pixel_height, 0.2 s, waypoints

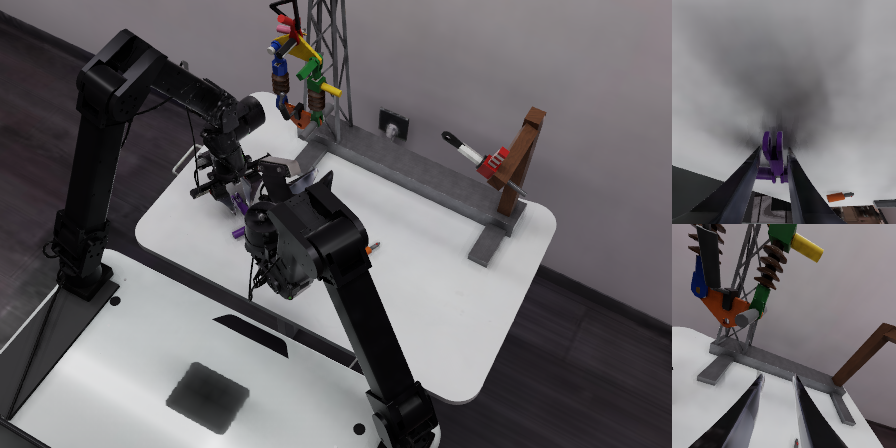R -22 1066 848, 53 0 85, 77 -43 -47, 31. L -181 1219 895, 14 97 -22, 84 0 54, 30. Camera 1233, 0 82 57, 100 0 0

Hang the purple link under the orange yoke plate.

R321175170523499538501 L243206012500499500470
